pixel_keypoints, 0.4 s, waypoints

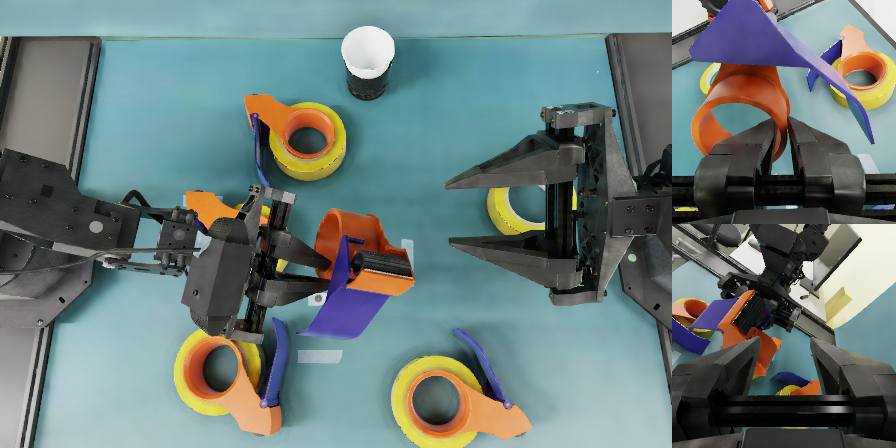R 107 -9 378, -97 7 21, -14 -94 -32, 43. L -8 55 495, 90 21 37, -24 97 2, 6. Camera 679, -4 -28 -96

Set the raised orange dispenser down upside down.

R837467432677590456653470503 L417540493502593555507568558
